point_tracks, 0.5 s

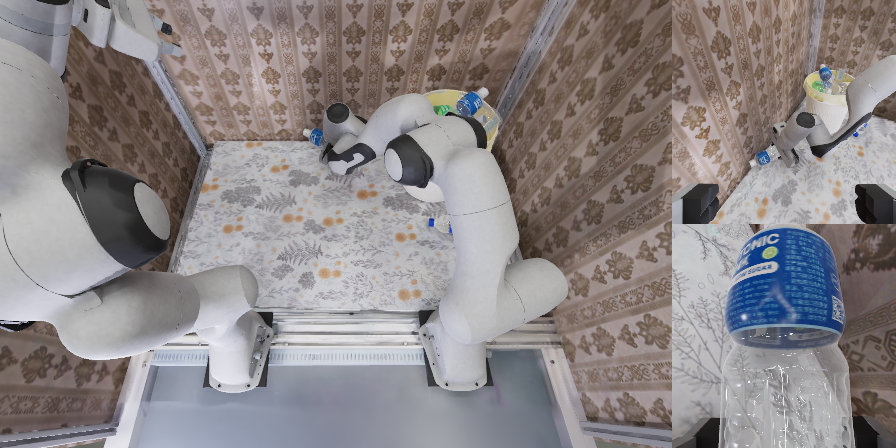R -7 -312 1198, -4 7 100, 46 -89 8, 60. L -342 -383 633, 68 2 73, 47 76 -45, 77. Camera 952, -3 -49 -87
0: (335.6, 132.9, 1.079)
1: (329.7, 153.1, 1.195)
2: (339.0, 135.5, 1.202)
10: (98.0, 7.2, 0.545)
11: (175.9, 50.4, 0.611)
12: (165.5, 27.5, 0.655)

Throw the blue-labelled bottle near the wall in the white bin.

0: (348.8, 99.1, 0.885)
1: (340.7, 127.0, 1.001)
2: (351.3, 107.7, 1.008)
10: (98.0, 7.3, 0.545)
11: (175.9, 50.5, 0.611)
12: (165.5, 27.5, 0.655)
